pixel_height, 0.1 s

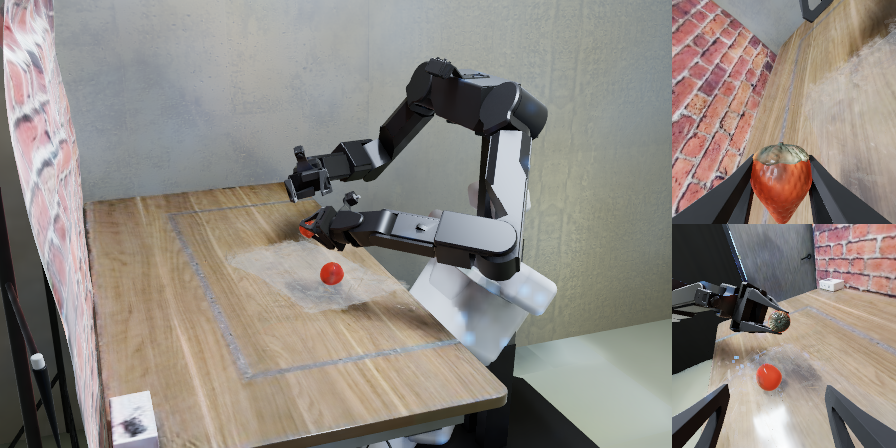R -74 608 1886, 2 14 -99, -97 26 2, 74. L -66 634 1705, -76 21 62, 52 77 36, 38. Camera 792, 0 34 94, 100 0 0

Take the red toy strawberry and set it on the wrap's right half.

R308198181501501487501 L310217168492519515462
